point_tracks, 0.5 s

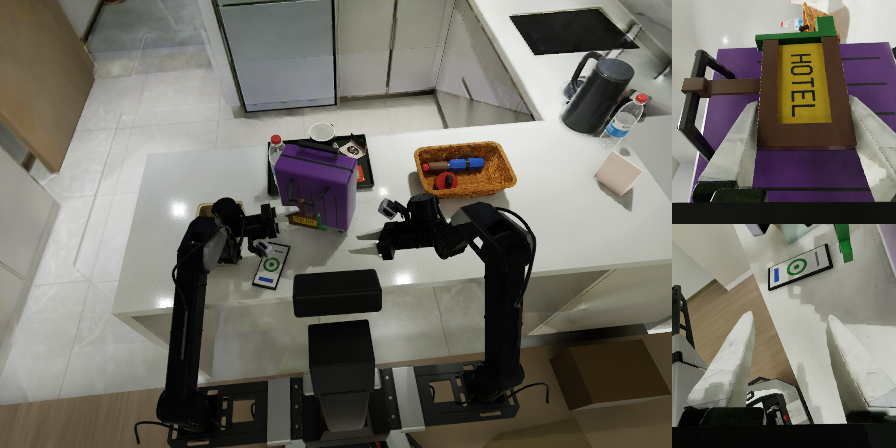R 54 51 991, -92 12 37, 26 -52 81, 50. L -116 -19 1067, 98 -17 8, 3 56 83, 62. Camera 1018, -2 -55 -83
0: (403.0, 239.0, 0.947)
1: (353.9, 251.5, 0.963)
2: (359.8, 236.3, 1.020)
10: (250.9, 224.8, 1.058)
11: (296.0, 225.5, 1.101)
12: (292.3, 208.5, 1.033)

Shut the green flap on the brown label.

0: (403.0, 239.0, 0.947)
1: (353.9, 251.6, 0.963)
2: (359.8, 236.2, 1.020)
10: (250.0, 224.5, 1.059)
11: (295.6, 227.5, 1.112)
12: (290.9, 205.7, 1.025)
